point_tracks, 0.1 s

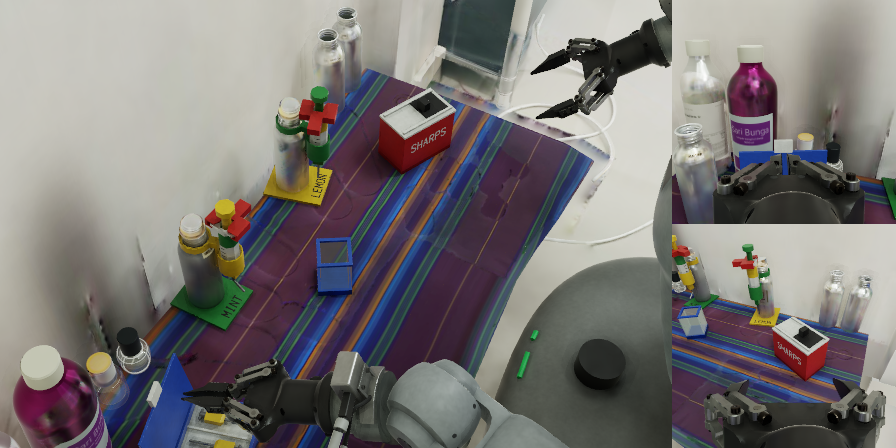R 300 -194 1318, -81 33 48, 7 -77 64, 97. L -171 202 1030, -93 3 37, 21 -76 61, 5. Camera 1068, 0 -62 -78
0: (613.6, 61.2, 1.261)
1: (539.3, 121.6, 1.281)
2: (533.2, 69.0, 1.355)
10: (283.2, 401.0, 0.986)
11: (193.5, 387.5, 1.037)
12: (186.7, 406.4, 1.022)

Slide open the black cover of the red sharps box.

0: (586.6, 51.7, 1.289)
1: (519.5, 109.2, 1.313)
2: (507.9, 75.2, 1.361)
10: (283.3, 400.9, 0.985)
11: (193.5, 387.5, 1.037)
12: (186.8, 406.4, 1.022)
